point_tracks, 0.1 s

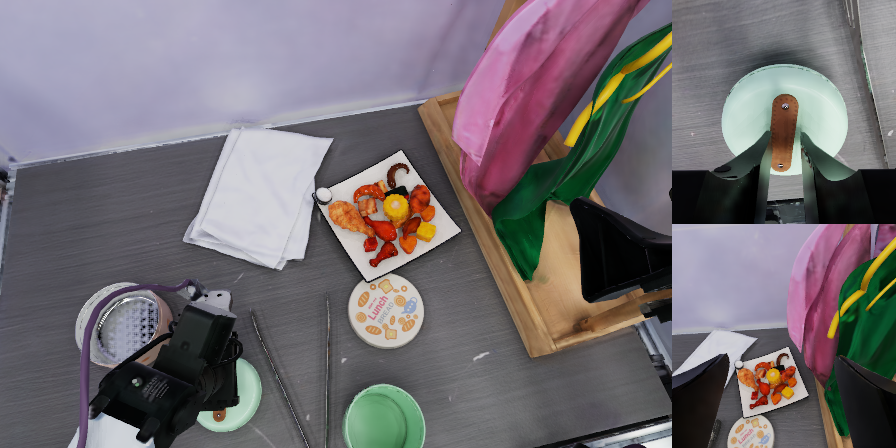R 239 -16 339, -20 -90 40, 97 -14 17, 88. L -175 245 655, -1 14 99, 100 -3 1, 20. Camera 769, 0 -43 -90
0: (724.8, 359.1, 0.292)
1: (579.7, 213.5, 0.330)
2: (696.0, 195.0, 0.349)
10: (196.5, 407.6, 0.536)
11: (234.3, 384.6, 0.656)
12: (208.0, 385.5, 0.655)

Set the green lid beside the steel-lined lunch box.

0: (725.0, 359.1, 0.292)
1: (579.9, 213.4, 0.330)
2: (696.2, 194.9, 0.349)
10: (129.5, 431.3, 0.510)
11: (173.6, 403.5, 0.629)
12: (159.7, 404.4, 0.628)
